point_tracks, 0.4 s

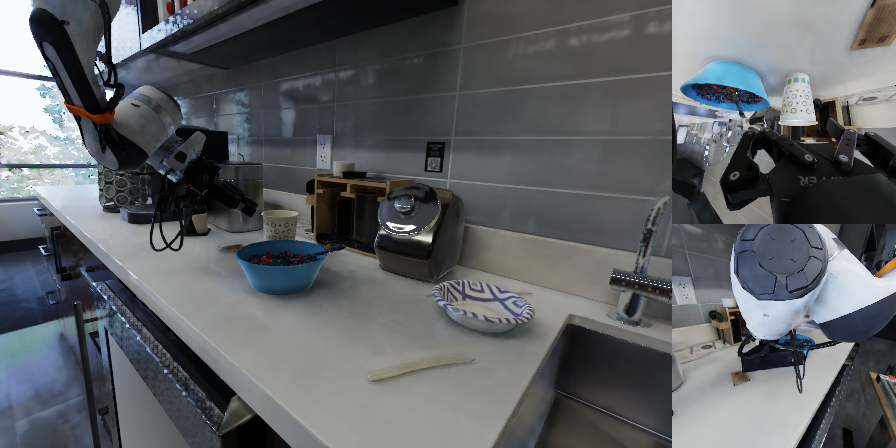R -188 -30 775, 79 55 26, -18 -20 96, 87. Camera 262, 3 -98 -21
0: (210.2, 181.3, 0.744)
1: (254.5, 215.1, 0.723)
2: (257.1, 207.7, 0.827)

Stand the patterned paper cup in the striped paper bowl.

0: (229.9, 200.9, 0.765)
1: (273.1, 235.1, 0.745)
2: (273.5, 224.6, 0.849)
